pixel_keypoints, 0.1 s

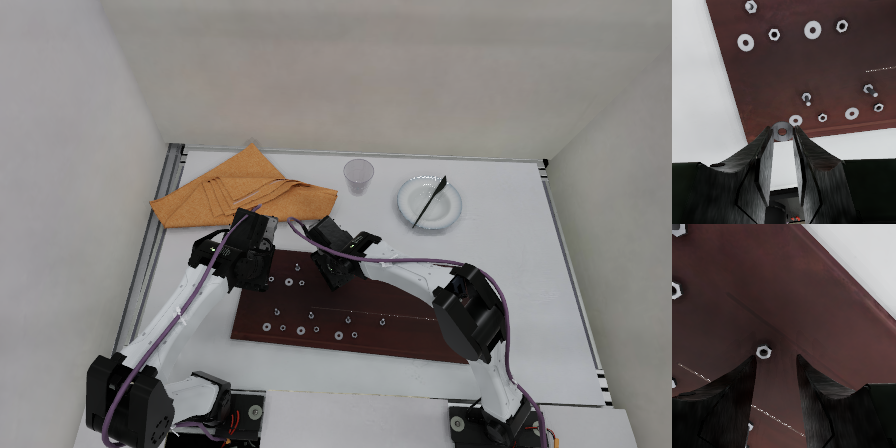R 2 136 1035, -24 18 95, 82 -49 30, 32. L -173 129 926, 9 13 99, 98 18 -12, 19. Camera 995, 0 -51 -86

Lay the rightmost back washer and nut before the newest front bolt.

R509580508487594505506575508 L401589484425589487413586485
